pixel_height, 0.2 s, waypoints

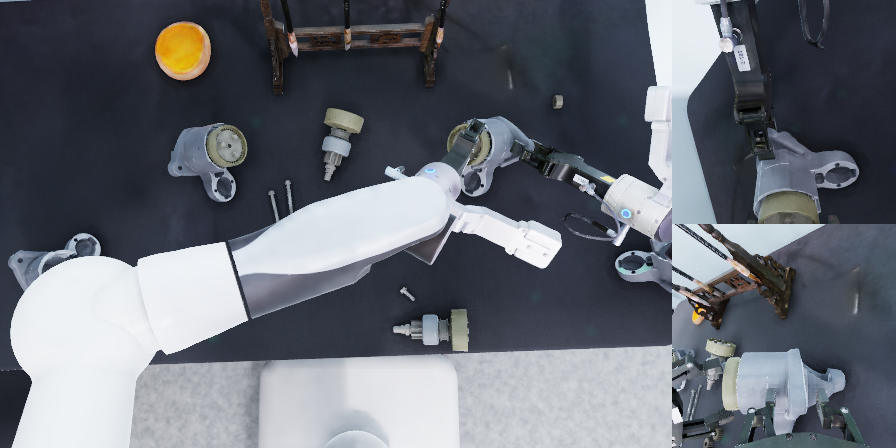R 257 783 241, -63 49 60, 73 65 23, 39. L 156 760 230, 40 75 52, -33 65 -69, 69. Camera 868, -4 99 16, 100 4 0

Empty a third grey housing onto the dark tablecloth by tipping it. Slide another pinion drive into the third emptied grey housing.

R542154098500500500501 L452154132500509506493
